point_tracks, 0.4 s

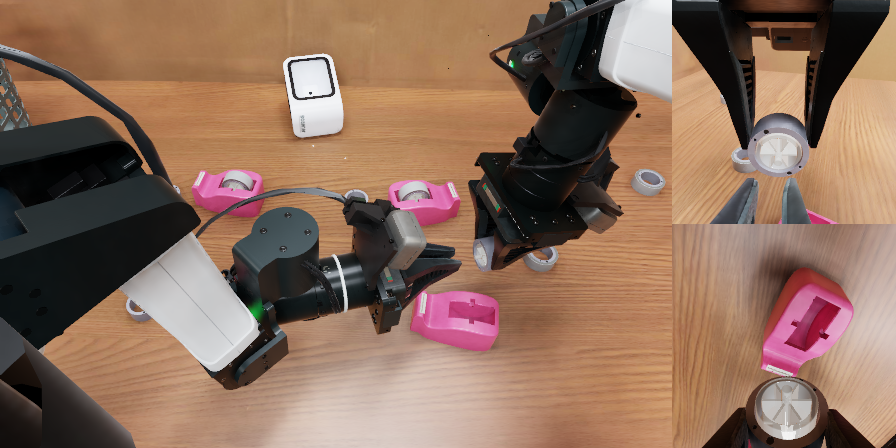R 161 26 502, -20 66 73, 23 75 -62, 34. L 115 40 505, 97 -18 17, 25 75 -62, 13. Camera 545, 0 -63 -78
0: (549.8, 162.4, 0.415)
1: (479.0, 228.9, 0.519)
2: (501.3, 269.5, 0.485)
10: (334.8, 284.3, 0.485)
11: (451.2, 274.3, 0.495)
12: (439.0, 249.2, 0.516)

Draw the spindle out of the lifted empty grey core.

0: (549.8, 162.4, 0.415)
1: (480.0, 230.8, 0.517)
2: (500.1, 267.4, 0.487)
10: (349.6, 283.1, 0.485)
11: (465.5, 272.8, 0.495)
12: (453.2, 248.6, 0.515)
